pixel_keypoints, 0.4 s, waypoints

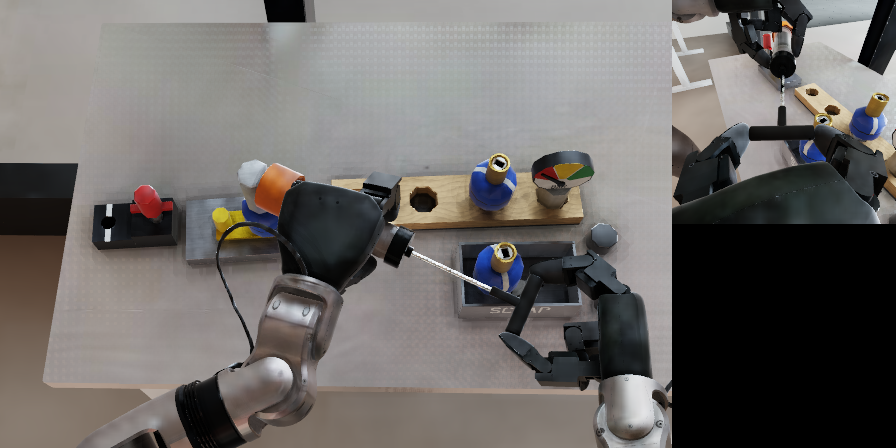R 174 74 776, -84 -26 48, 45 -83 33, 58, tips -15 48 130, -16 116 128, -47 42 59. L 37 11 796, 37 6 93, 39 -91 -9, 34, tips 8 63 125, 9 104 132, 45 42 56. Camera 865, -3 -39 -92

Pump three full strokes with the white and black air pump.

R772651507631630509657545502i500500500m500500500 L492506500547492501532542499t500500500i500501500m500500500
